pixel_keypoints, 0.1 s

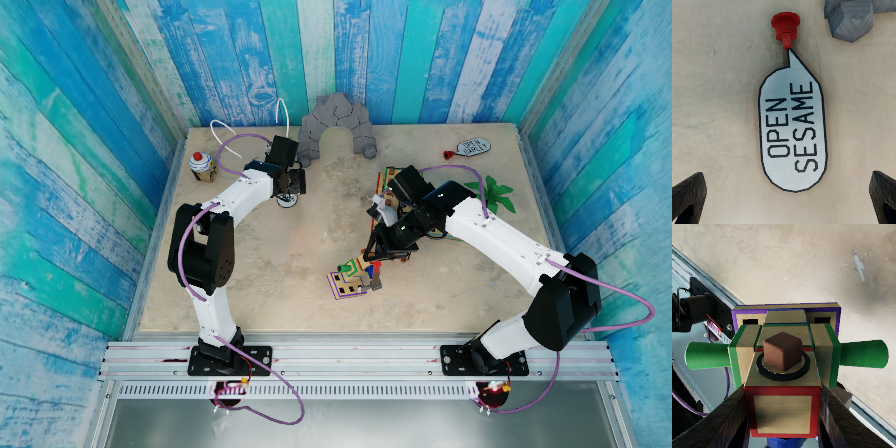R 82 74 831, -59 54 60, 73 4 68, 31. L -153 -114 1045, -7 -6 100, 100 -6 7, 87. Camera 943, -2 -49 -87

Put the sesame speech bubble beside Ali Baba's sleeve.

R574507500533549513539549488 L444436521468434517429440520
